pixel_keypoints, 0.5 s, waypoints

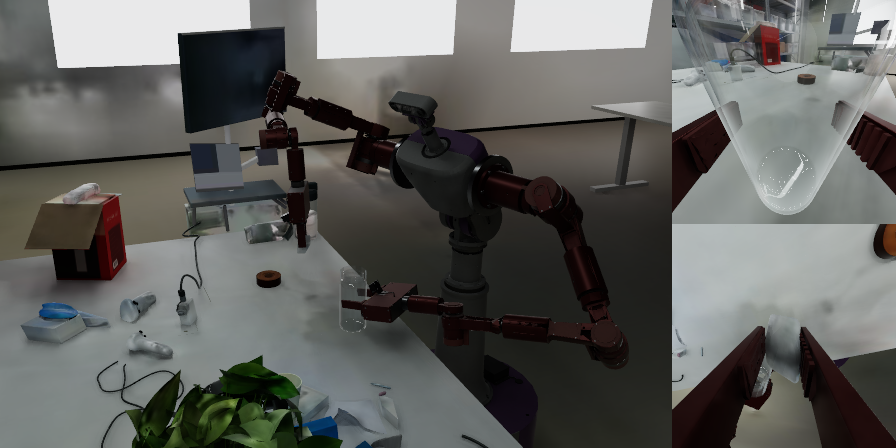R -95 49 1791, 7 96 25, 3 -26 97, 24. L 51 207 1761, -83 -2 56, 54 -29 79, 76. Base. Camera 888, 0 -94 -34

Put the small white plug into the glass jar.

R499479461506544470509538462 L556616500526603497511618504 B500500500
